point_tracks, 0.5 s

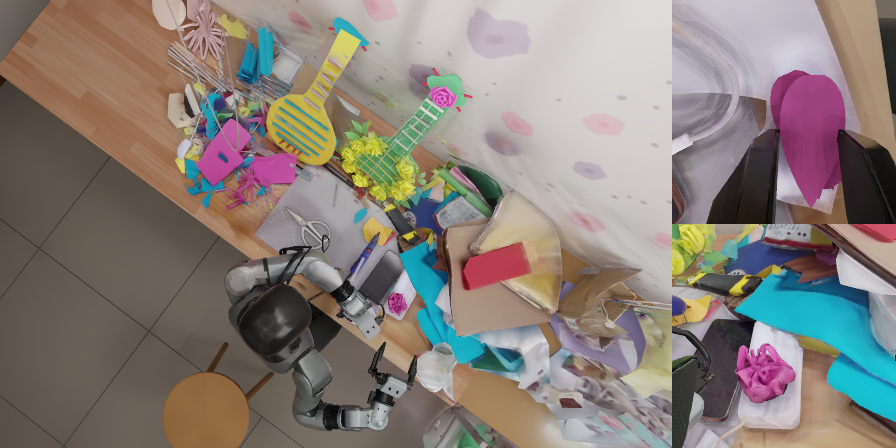R 167 340 1165, 38 -86 33, 91 42 3, 82. L 50 272 1326, -2 35 94, -79 57 -23, 23. Camera 1373, 0 -8 -100
0: (383.4, 397.8, 1.126)
1: (381.7, 344.8, 1.164)
2: (416.6, 360.5, 1.167)
10: (355.2, 307.5, 1.214)
11: (347.2, 318.9, 1.321)
12: (358.3, 310.1, 1.331)

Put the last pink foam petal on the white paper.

0: (383.3, 397.7, 1.126)
1: (381.7, 344.8, 1.164)
2: (416.6, 360.5, 1.167)
10: (354.9, 307.4, 1.215)
11: (347.1, 318.6, 1.322)
12: (357.5, 310.4, 1.332)
